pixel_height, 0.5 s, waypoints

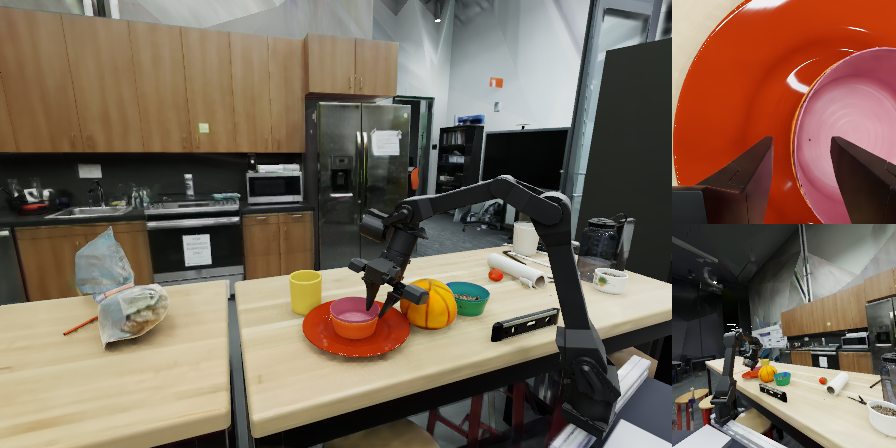R 89 368 678, -36 92 -14, -76 -20 62, 30. Camera 444, 0 24 97, 100 0 0

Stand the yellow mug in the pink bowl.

R376300101500500500505
